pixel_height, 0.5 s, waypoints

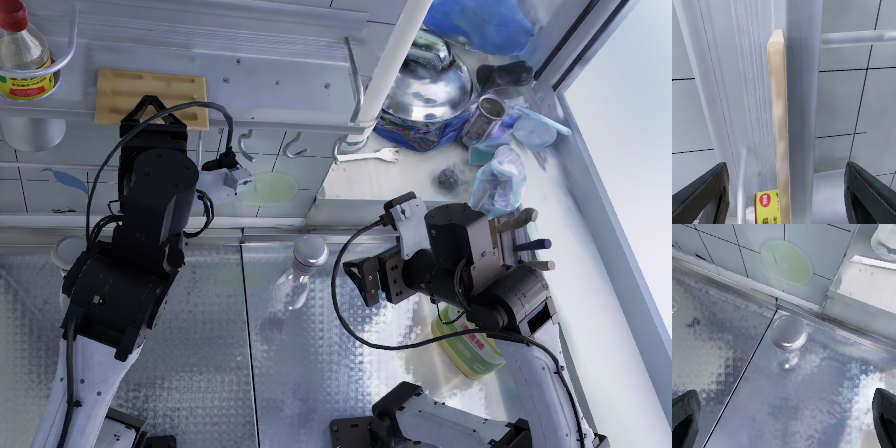R 272 761 460, -40 71 58, 82 0 57, 98. L -55 600 490, -16 17 97, 1 99 -17, 65. Camera 1120, 23 81 54, 96 -27 0

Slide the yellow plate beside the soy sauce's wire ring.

R377255359500500500501 L151140489483500496501
